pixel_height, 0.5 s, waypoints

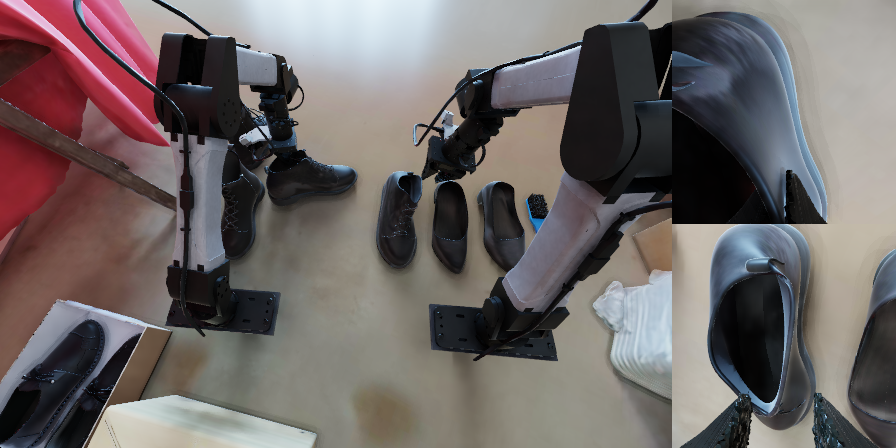R 202 555 401, -27 96 4, 95 28 -14, 33. L -161 615 510, 0 99 -15, -13 15 98, 7. Camera 719, -4 89 45, 100 4 0

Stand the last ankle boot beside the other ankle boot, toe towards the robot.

R431176164500500500501 L286148146503500499493
